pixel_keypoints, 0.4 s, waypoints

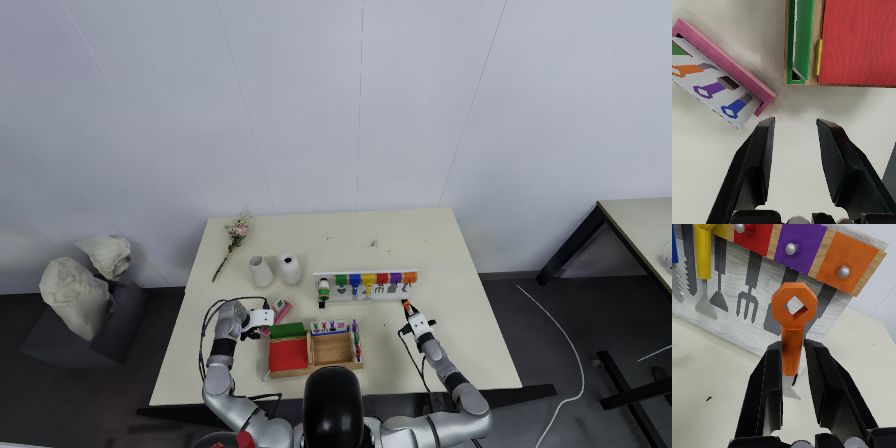R 241 283 987, -29 -61 74, 88 -47 -4, 14. L -251 357 972, 26 60 76, 11 76 -64, 30. Camera 1076, -3 -65 -76

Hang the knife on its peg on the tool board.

R585666495571617499577617500 L406642500424675496425648503
